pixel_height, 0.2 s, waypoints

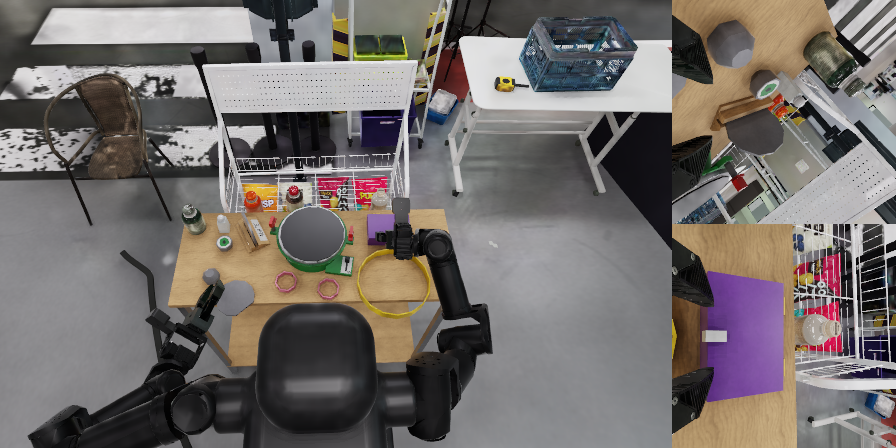R 197 1169 721, 0 79 61, 100 -1 0, 58. L -365 1179 543, 19 20 96, 66 -75 3, 50. Camera 1361, 1 84 55, 100 -1 0

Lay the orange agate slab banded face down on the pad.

R392234192500500500499 L216292182500500488501
